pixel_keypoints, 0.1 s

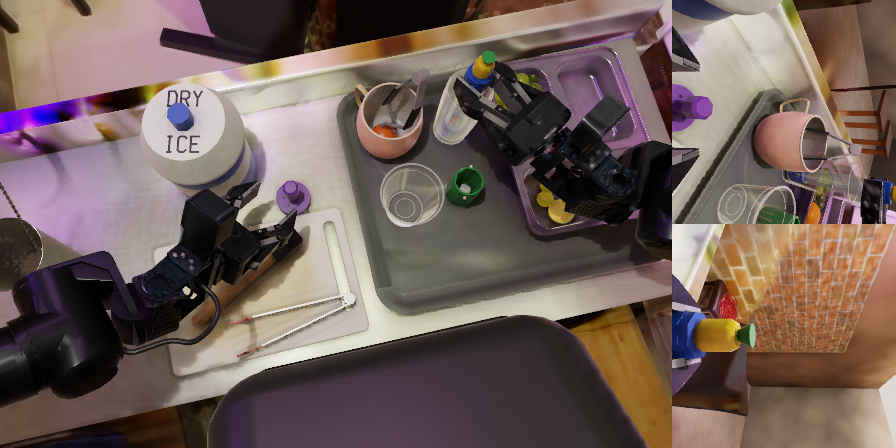R 177 -186 704, -69 -70 16, 72 -68 16, 31. L -88 -26 747, 53 -55 64, 79 60 -14, 57. Camera 821, 0 -22 -98

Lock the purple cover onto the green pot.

R706379500627298502646272498 L378544507460495506414441506
